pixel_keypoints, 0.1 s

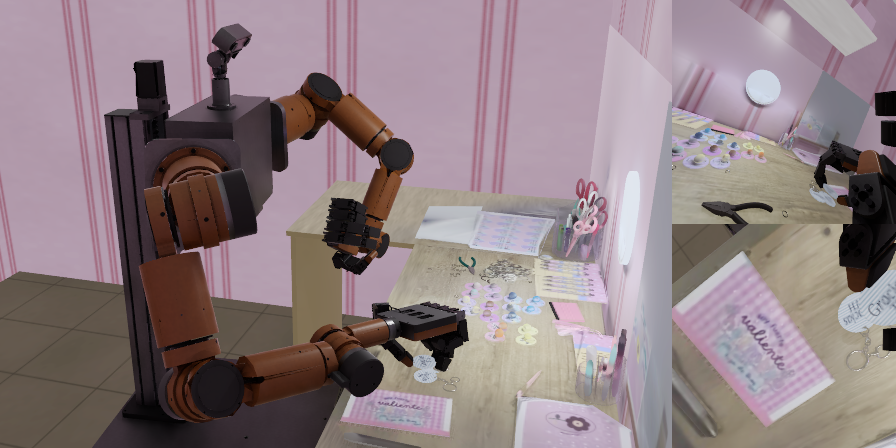R 195 303 1563, 3 92 40, -100 2 2, 38, tips -94 -74 149, -104 -124 148, -70 -130 147, -37 -90 44, -19 -109 35. L 89 58 1727, 73 31 -60, -21 -74 -64, 25, tips -97 80 143, -87 103 146, -63 118 141, -37 91 42, -18 109 34. Base. Camera 856, 0 -94 -34

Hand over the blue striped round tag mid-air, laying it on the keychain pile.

R590636499600705499576706499t499500500i500500500m500500500r500500500l500500500 L500512500535527501538543499t500501499i500500500m499501500r500500501l500500500
